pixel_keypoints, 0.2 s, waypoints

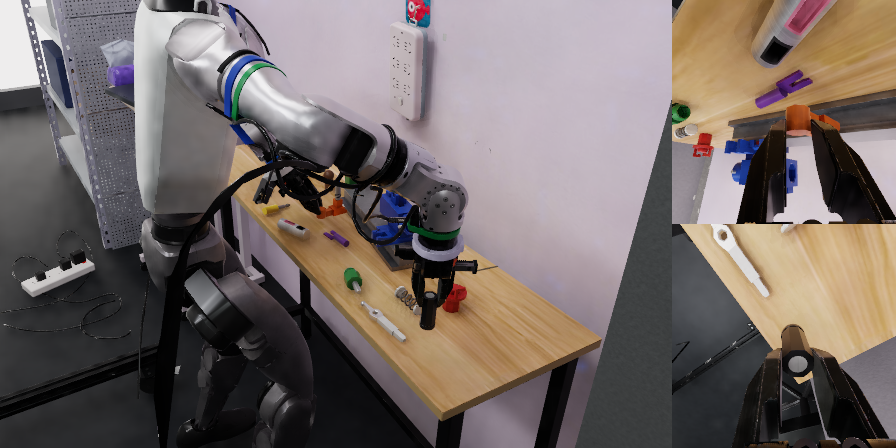R 127 103 818, 0 81 58, 100 2 -3, 20. L -35 -31 1146, 58 76 29, 16 -45 88, 17. Camera 585, 0 -88 -48

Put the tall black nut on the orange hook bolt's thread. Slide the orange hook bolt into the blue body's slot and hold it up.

R597453546580561538593558546 L447428452487505441484513454
